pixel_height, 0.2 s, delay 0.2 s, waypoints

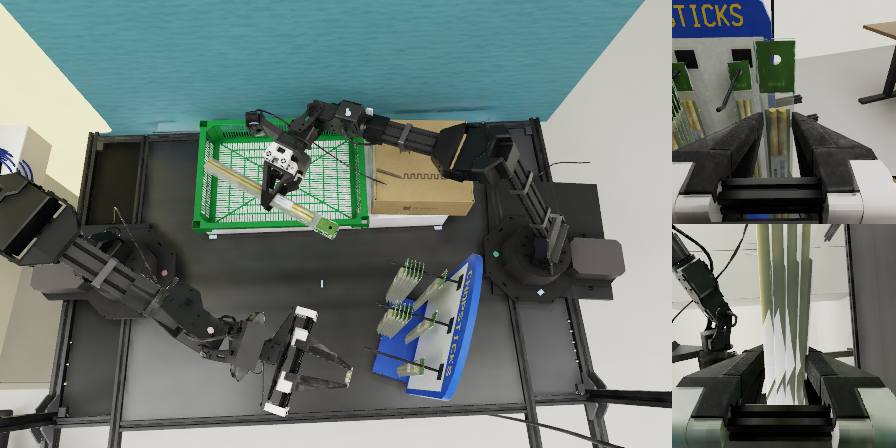R -131 800 320, -48 13 -87, 7 99 11, 21. L 9 705 9, 96 0 -29, -29 1 -96, 21. Camera 1032, 0 95 33, 100 0 0

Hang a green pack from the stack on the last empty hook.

R267203231500500500497 L341361312501500500479
